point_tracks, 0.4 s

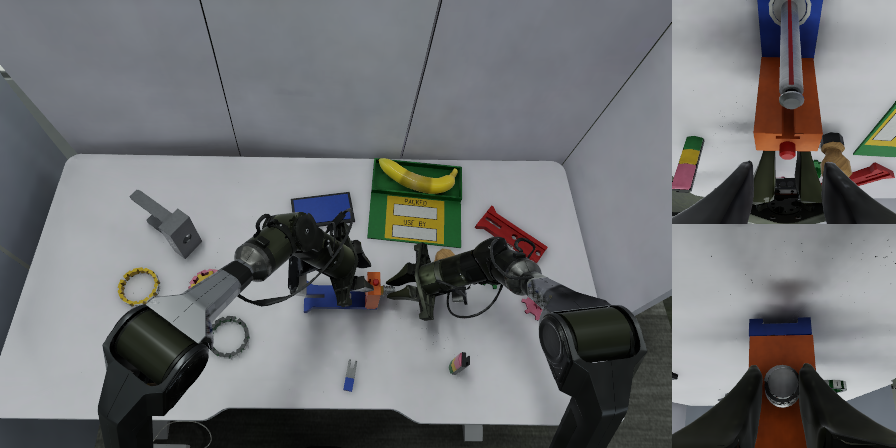R 112 130 944, -72 32 62, -1 89 -47, 20. L 52 94 877, 56 37 74, -1 -89 46, 38. Camera 952, 2 -46 -89
0: (445.6, 274.6, 0.870)
1: (392.4, 280.6, 0.953)
2: (393.4, 299.9, 0.934)
10: (326.9, 254.2, 0.788)
11: (363.8, 260.9, 0.891)
12: (365.0, 290.9, 0.864)

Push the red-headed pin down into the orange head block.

0: (445.6, 274.5, 0.870)
1: (392.7, 285.2, 0.948)
2: (393.1, 294.9, 0.939)
10: (329.8, 253.5, 0.789)
11: (366.3, 261.3, 0.891)
12: (367.2, 290.8, 0.865)
